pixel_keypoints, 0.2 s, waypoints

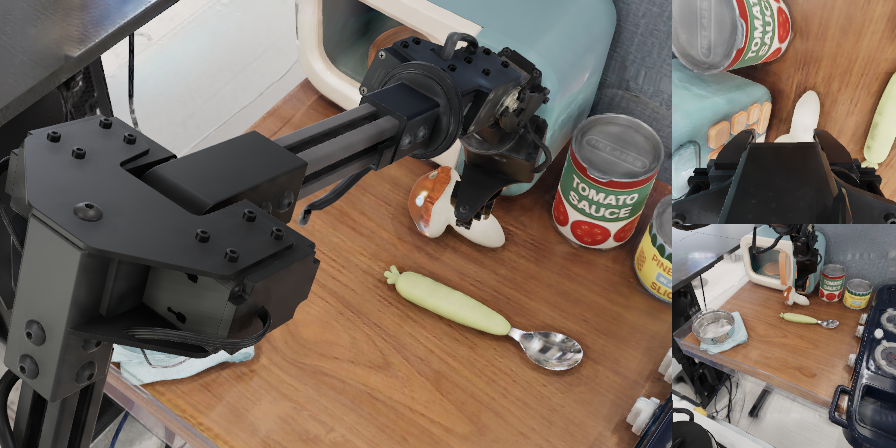R 108 -36 686, 16 27 95, -36 91 -20, 45. Camera 603, 0 -61 -79

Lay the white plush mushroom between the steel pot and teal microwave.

R639371523659402517630514520
